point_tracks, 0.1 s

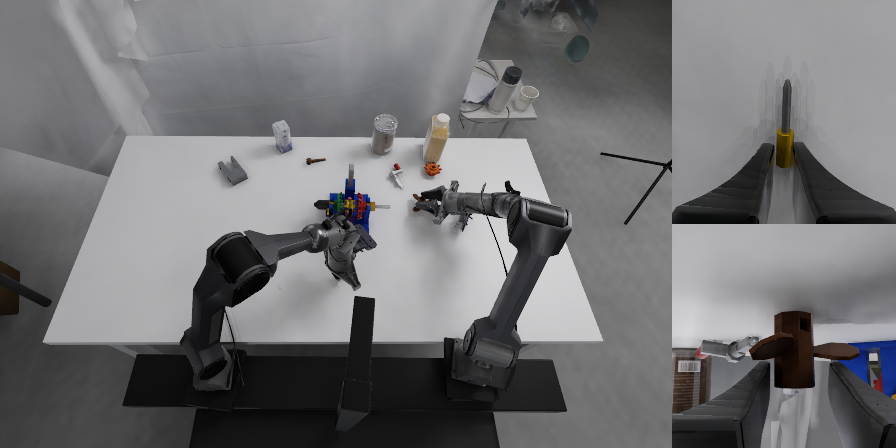R 261 -69 1088, -76 -10 64, -50 72 -48, 35. L 9 134 971, -1 53 85, 54 72 -44, 8. Camera 927, 2 -52 -85
0: (462.7, 203.2, 1.011)
1: (426.6, 194.5, 1.101)
2: (419.7, 207.2, 1.075)
10: (340.4, 253.5, 0.869)
11: (342.2, 278.5, 0.965)
12: (336.4, 270.3, 0.977)

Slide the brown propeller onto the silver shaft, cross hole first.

0: (461.0, 202.1, 1.015)
1: (425.4, 193.1, 1.105)
2: (418.4, 205.8, 1.080)
10: (343.9, 256.7, 0.865)
11: (344.1, 279.8, 0.963)
12: (340.3, 273.7, 0.972)
